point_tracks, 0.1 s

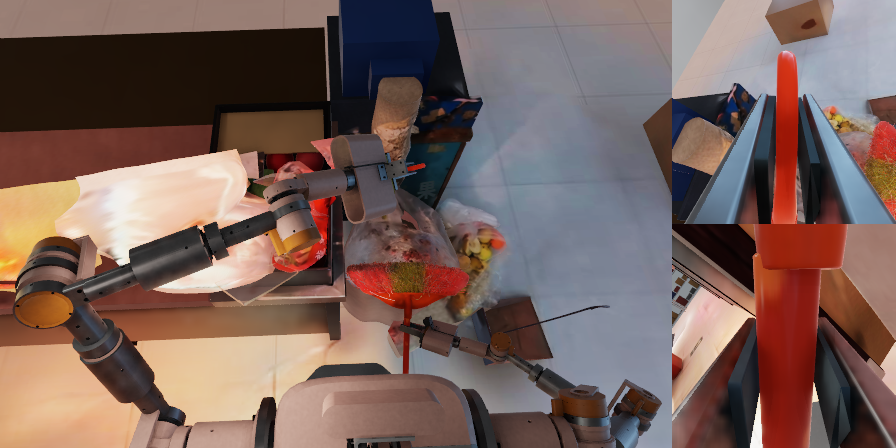R 229 338 1317, -89 -19 42, 46 -23 86, 20. L 135 -104 763, 74 -20 64, 24 97 3, 8. Camera 1853, -1 -42 -91
0: (441.7, 337.6, 1.266)
1: (403.4, 329.3, 1.299)
2: (407.2, 323.8, 1.334)
10: (363.1, 177.4, 0.685)
11: (408.5, 176.9, 0.763)
12: (405.0, 162.4, 0.762)

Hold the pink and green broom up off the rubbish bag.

0: (438.0, 331.8, 1.286)
1: (401.4, 322.5, 1.328)
2: (403.3, 320.0, 1.345)
10: (364.1, 172.2, 0.677)
11: (408.9, 170.7, 0.755)
12: (406.4, 160.4, 0.755)
